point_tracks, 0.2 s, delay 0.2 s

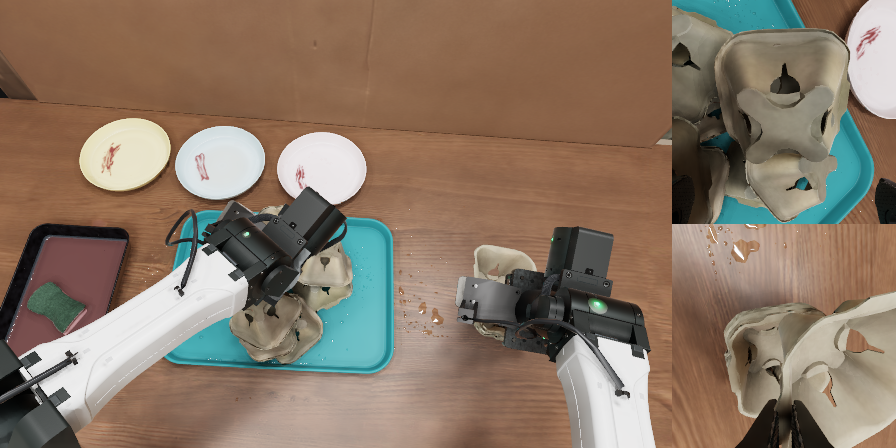R 256 121 707, 2 10 99, 17 -98 9, 8. L -84 41 742, -8 -5 100, 56 -83 0, 86. Camera 847, 2 -47 -88
0: (544.3, 314.0, 0.588)
1: (509.1, 316.4, 0.706)
2: (511.7, 297.4, 0.708)
10: (278.1, 260.7, 0.623)
11: (300.4, 222.0, 0.742)
12: (262.1, 279.2, 0.742)

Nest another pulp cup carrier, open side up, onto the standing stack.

0: (544.2, 326.4, 0.603)
1: (520.0, 324.1, 0.721)
2: (521.2, 310.7, 0.722)
10: (280.1, 256.0, 0.631)
11: (297.0, 217.7, 0.751)
12: (259.9, 275.4, 0.748)
